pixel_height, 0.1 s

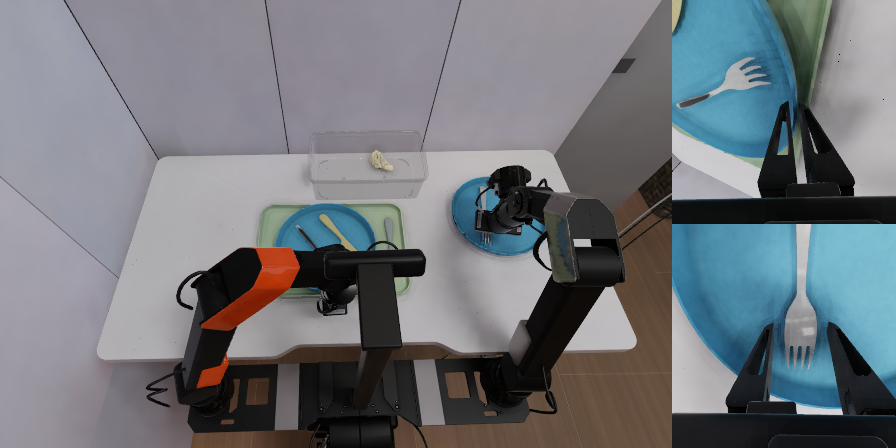R 387 822 519, 5 94 35, 99 0 -14, 43. L -19 807 346, -14 91 39, 6 40 -92, 7. Camera 843, -1 84 55, 100 1 0

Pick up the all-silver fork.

R487230018499500500495 L329290034499500500493
